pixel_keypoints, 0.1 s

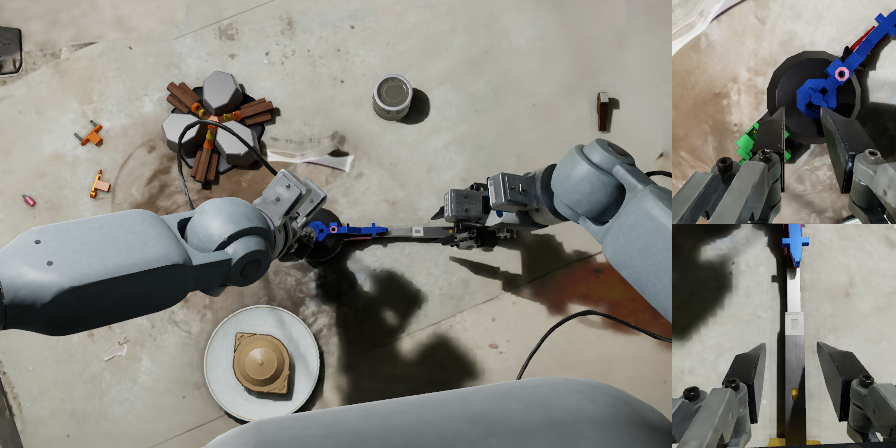R 154 8 1177, -53 19 83, -4 -98 21, 35. L -47 3 1141, 24 -6 97, 75 65 -14, 23. Camera 1204, 0 -20 -98

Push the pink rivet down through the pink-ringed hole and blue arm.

R655484500602533500599484500 L450491497486491497465467496
